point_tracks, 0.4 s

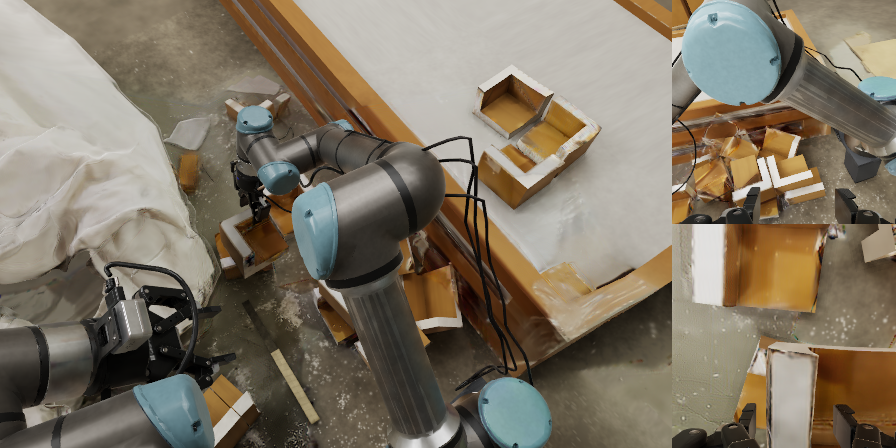R -219 -30 1288, -16 61 78, 57 70 -43, 61. L -149 142 640, 64 4 77, 38 85 -36, 59. Camera 1257, 0 -51 -86
0: (252.0, 180.5, 1.195)
1: (242.7, 201.4, 1.306)
2: (258.3, 223.1, 1.271)
10: (128.7, 349.3, 0.548)
11: (228.2, 365.3, 0.625)
12: (210.0, 307.1, 0.654)

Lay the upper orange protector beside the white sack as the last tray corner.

0: (251.8, 188.3, 1.215)
1: (242.8, 208.3, 1.326)
2: (258.1, 229.8, 1.291)
10: (128.7, 349.4, 0.548)
11: (228.3, 365.5, 0.625)
12: (209.9, 306.9, 0.654)
